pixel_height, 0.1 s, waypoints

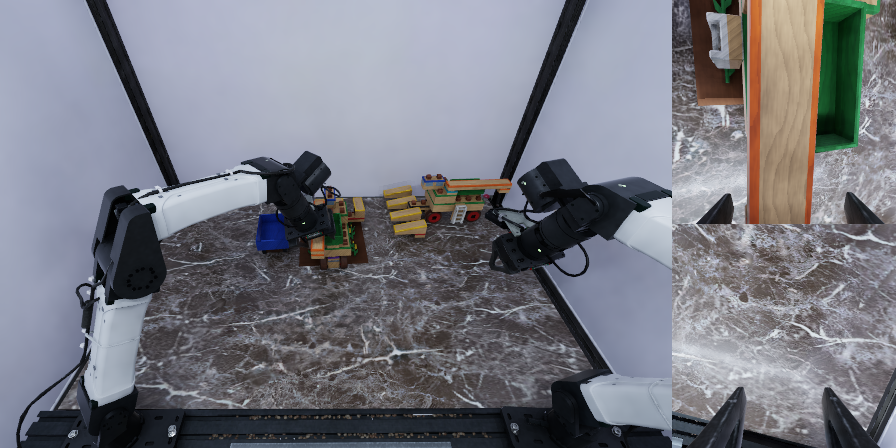R 330 462 419, -11 91 39, 96 0 28, 43. L -47 511 544, 29 91 31, 94 -33 7, 66. Camera 660, -1 65 76, 100 1 0

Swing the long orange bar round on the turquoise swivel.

R503262199501500501501 L312230192501500501501
